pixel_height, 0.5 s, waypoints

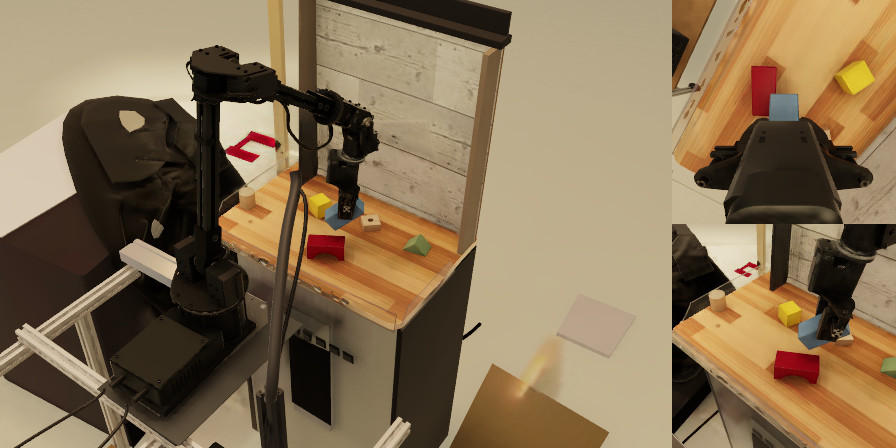R 15 717 943, -10 99 -1, 4 1 100, 27. Camera 798, 0 62 78, 100 0 0

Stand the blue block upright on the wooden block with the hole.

R356196083500488456484
